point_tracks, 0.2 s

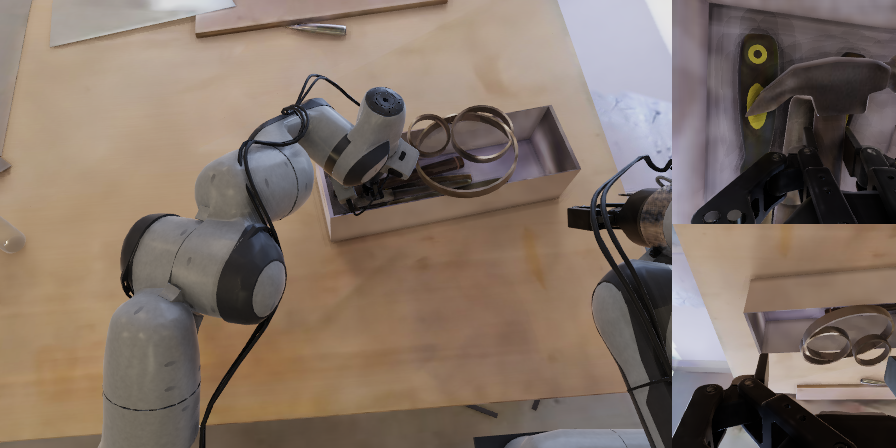R 398 -19 811, -1 -9 100, -100 7 0, 88. L 63 -80 1252, -6 38 92, -32 -88 34, 24. Camera 1132, -1 -43 -90
0: (650.6, 217.4, 0.691)
1: (639.4, 208.5, 0.811)
2: (567.4, 213.8, 0.811)
10: (369.9, 163.7, 1.141)
11: (360.2, 180.7, 1.259)
12: (366.8, 197.4, 1.244)

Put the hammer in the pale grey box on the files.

10: (369.8, 163.8, 1.141)
11: (359.2, 178.2, 1.262)
12: (367.8, 200.1, 1.242)
